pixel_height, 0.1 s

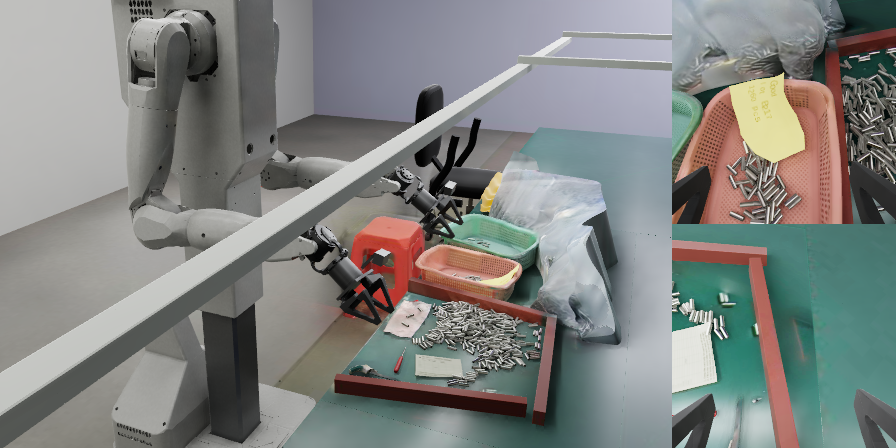R 101 678 1290, 68 62 -40, -40 -15 -91, 89. L 344 670 1801, 76 59 -28, -44 14 -89, 89. Base. Camera 873, 0 34 94, 100 0 0

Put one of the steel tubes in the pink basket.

R383314195500500500497 L455228203500500500497
